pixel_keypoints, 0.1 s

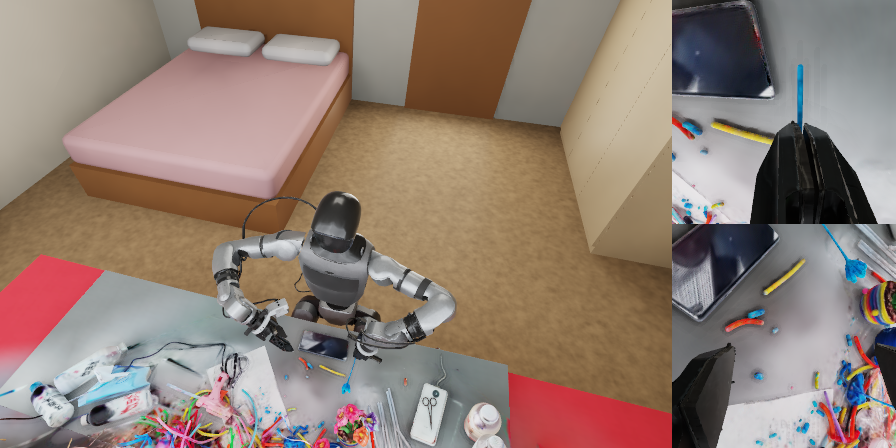R -139 333 1070, 69 63 37, 33 18 -93, 78. L 62 394 1126, -27 60 76, 89 45 -4, 2. Camera 1141, 0 -70 -71

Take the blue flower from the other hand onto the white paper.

R419641500448662504455689496 L541676491526696493522693492
